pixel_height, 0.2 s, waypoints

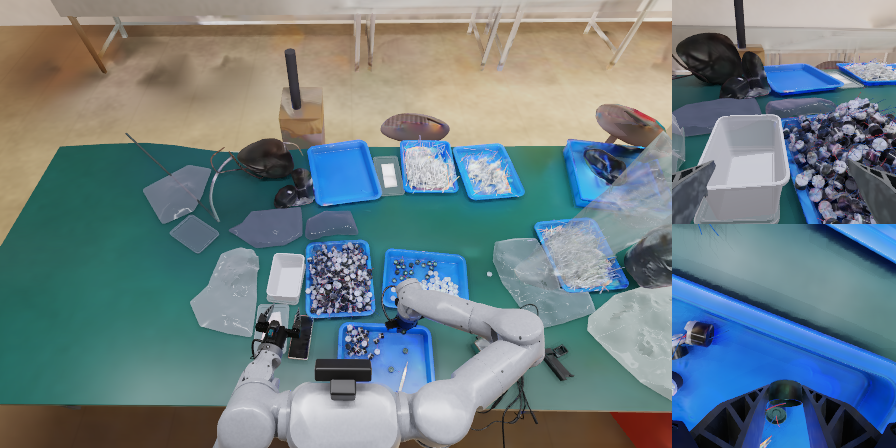R 217 1300 423, 3 100 -7, 95 0 32, 18. L -183 1181 457, 17 26 95, 99 -2 -17, 83. Camera 1368, -1 83 56, 100 1 0

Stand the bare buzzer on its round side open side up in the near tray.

R390363065462481484493
